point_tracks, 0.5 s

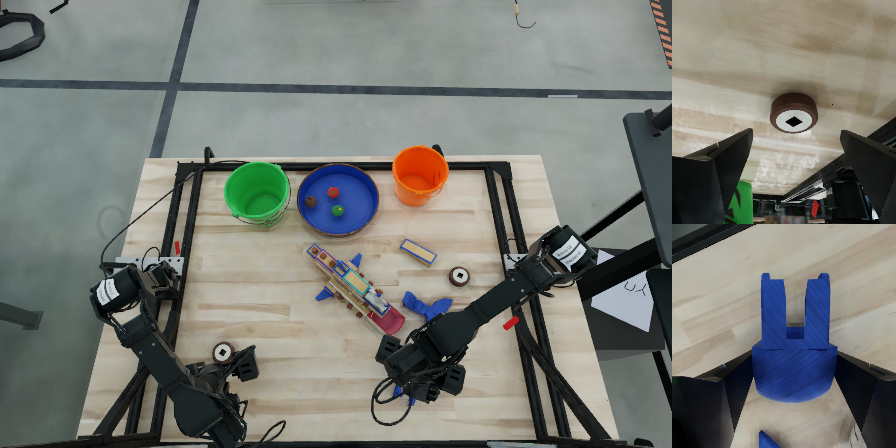R 175 344 908, -9 63 77, -92 -35 18, 60. L -271 317 921, -12 -5 99, -97 23 -10, 72. Camera 1021, -2 -43 -90
0: (426.2, 354.4, 0.816)
1: (429.1, 381.4, 0.901)
2: (395.9, 367.0, 0.915)
10: (209.2, 383.6, 0.802)
11: (199.9, 365.6, 0.917)
12: (239.1, 355.0, 0.926)

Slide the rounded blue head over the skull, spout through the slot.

0: (430.7, 348.1, 0.789)
1: (429.8, 375.1, 0.876)
2: (402.3, 363.2, 0.887)
10: (209.2, 383.6, 0.802)
11: (199.8, 365.6, 0.917)
12: (239.1, 355.0, 0.926)
